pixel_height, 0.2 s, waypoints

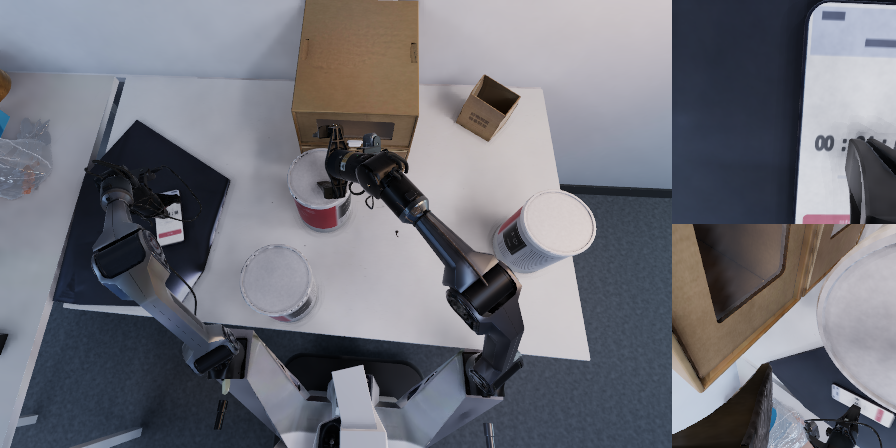R -56 722 416, -51 69 52, 5 62 -78, 99. L -502 924 373, 0 100 5, 97 -1 24, 0. Camera 958, -3 94 34, 100 3 0

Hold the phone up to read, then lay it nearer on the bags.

R322163221498499496501 L161212051500501500541
